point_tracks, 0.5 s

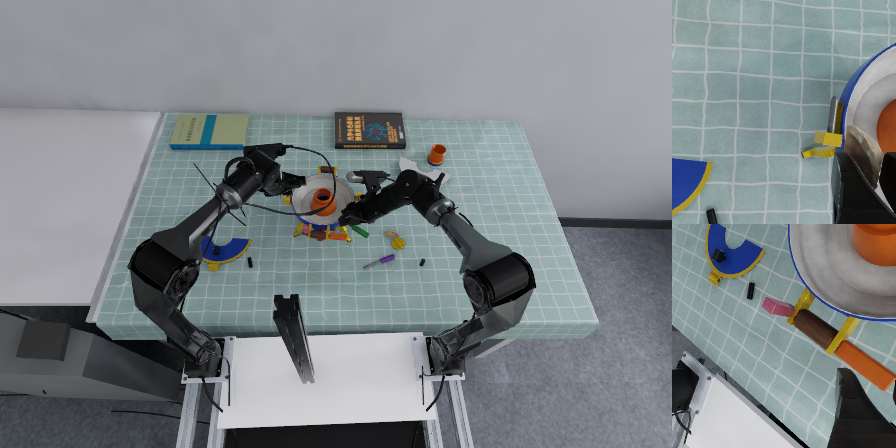R 29 -9 895, -61 32 72, 74 -9 67, 24. L -140 -92 930, 6 11 99, 100 -7 -5, 19. Camera 968, 2 -52 -85
0: (380.8, 202.9, 0.808)
1: (340.9, 221.0, 0.880)
2: (353.6, 219.5, 0.910)
10: (271.6, 178.3, 0.811)
11: (289.9, 188.4, 0.929)
12: (275.0, 189.6, 0.931)

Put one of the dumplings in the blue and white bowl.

0: (380.9, 202.8, 0.808)
1: (340.9, 221.0, 0.880)
2: (353.7, 219.5, 0.910)
10: (293.2, 179.9, 0.870)
11: (304.8, 188.8, 0.989)
12: (297.7, 187.9, 0.990)
